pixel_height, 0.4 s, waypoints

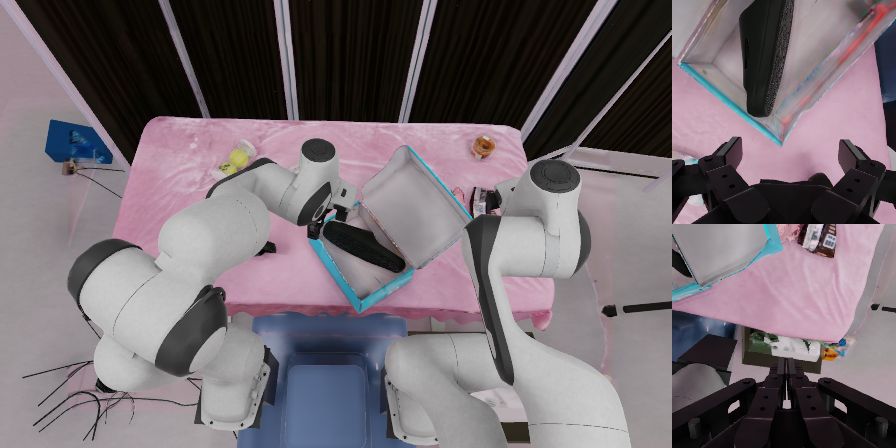R 386 838 363, 17 98 4, 96 -17 21, 1. L -36 1001 520, -1 100 2, -29 1 -96, 85. Camera 1199, 0 89 46, 100 -1 0

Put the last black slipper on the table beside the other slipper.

R509252361500500500499 L348217195497508498501
